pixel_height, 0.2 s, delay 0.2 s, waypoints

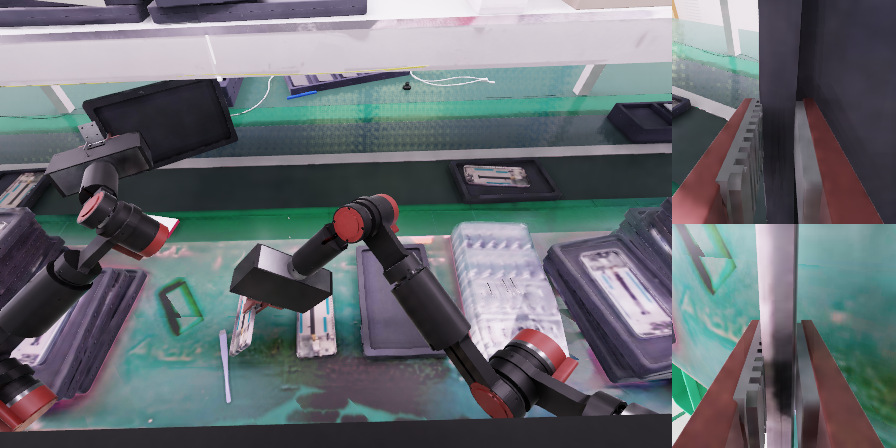R -175 546 265, -63 78 -2, 78 63 1, 8. L -466 361 535, -48 21 85, 87 0 50, 11. Base. Head 0 50. Camera 627, -3 76 65, 100 3 0

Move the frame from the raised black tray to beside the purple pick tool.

R253311065500501501493 L106141266500500500494 B500500500
